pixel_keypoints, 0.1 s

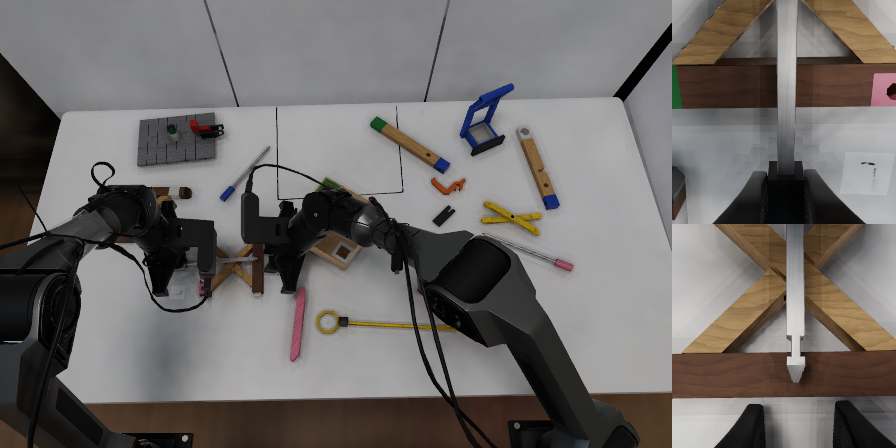R -119 65 903, -49 39 78, -6 -91 42, 29. L -278 68 886, 3 42 90, 5 90 -43, 14. Camera 861, -2 -43 -90

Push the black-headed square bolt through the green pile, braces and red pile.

R463516500435575499435533501 L318516499342564503343549496
